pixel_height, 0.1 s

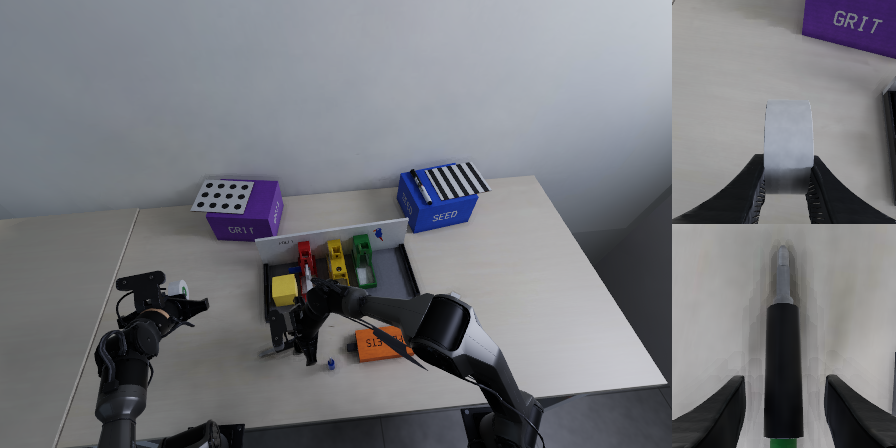R -126 842 292, -38 92 -10, -25 0 97, 46. L -362 662 319, -16 71 69, 97 0 22, 24. Camera 874, -2 79 62, 100 3 0

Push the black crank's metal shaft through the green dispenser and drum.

R293342030500501502499 L175300215500500500476
